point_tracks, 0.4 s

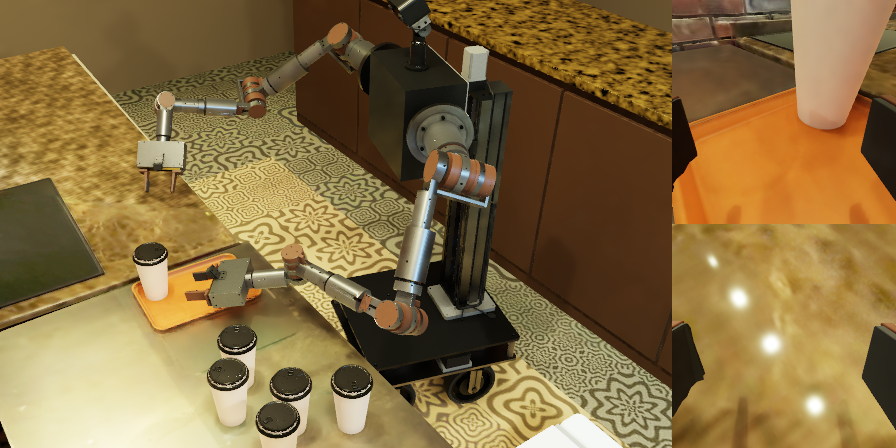R -545 -111 2365, -3 98 -18, -100 -2 2, 72. L -368 162 1993, -98 11 18, 9 -56 82, 72. Base. Camera 1338, 0 -83 -56
0: (162.5, 150.6, 2.386)
1: (174.5, 188.5, 2.364)
2: (145.0, 187.8, 2.366)
10: (238.6, 281.7, 1.971)
11: (198.8, 275.1, 2.030)
12: (190.3, 297.4, 1.955)
base: (0.000, 0.000, 0.000)

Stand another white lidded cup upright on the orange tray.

0: (162.4, 150.6, 2.386)
1: (174.6, 188.5, 2.363)
2: (145.0, 187.8, 2.366)
10: (238.6, 281.6, 1.971)
11: (198.8, 275.0, 2.031)
12: (190.3, 297.3, 1.955)
base: (-0.014, 0.012, 0.038)
